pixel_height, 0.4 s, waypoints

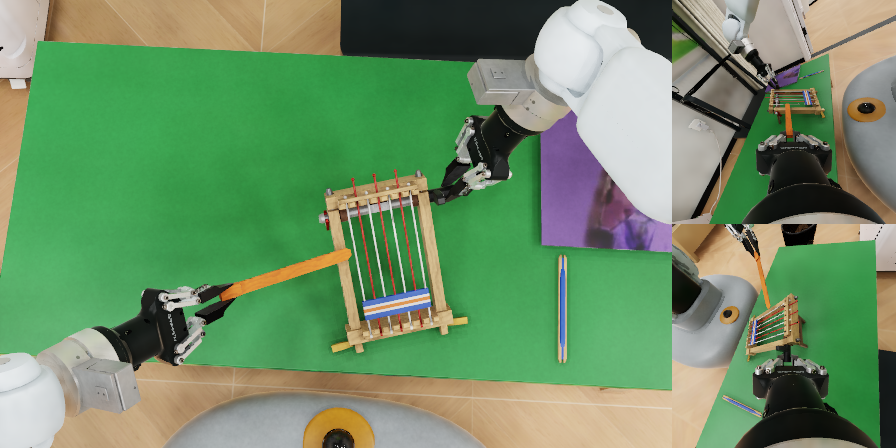R 149 1088 340, -37 89 -27, -21 20 96, 17. L -132 1034 193, 62 61 49, 17 51 -84, 16. Camera 1461, 0 97 26, 100 0 0

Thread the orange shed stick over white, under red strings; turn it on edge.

R448192372499500500483 L231294425501500500484
